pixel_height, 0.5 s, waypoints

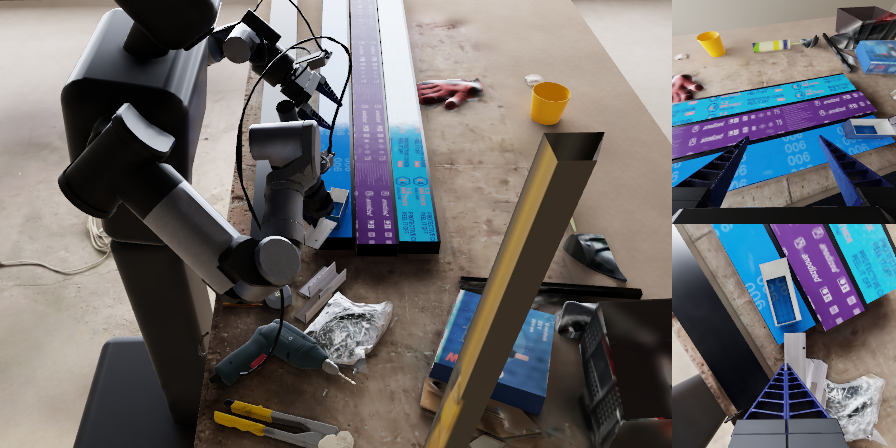R -48 934 972, 16 94 30, 89 -1 -46, 2. L -3 869 1296, 79 58 -19, -23 -1 -97, 103. Camera 1044, 0 69 72, 100 0 0

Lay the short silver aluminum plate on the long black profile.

R263222087500446500498
